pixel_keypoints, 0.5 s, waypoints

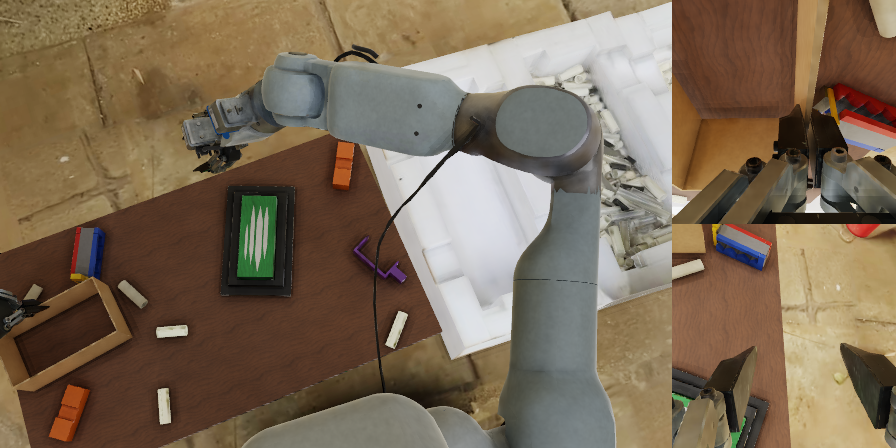R -247 -121 1107, -65 22 73, -32 -95 -1, 56. L -546 155 1211, 44 2 90, -50 -83 26, 3. Camera 1447, 0 -30 -95

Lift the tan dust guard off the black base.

R394362500364428500349362500 L154633509210618508213630509
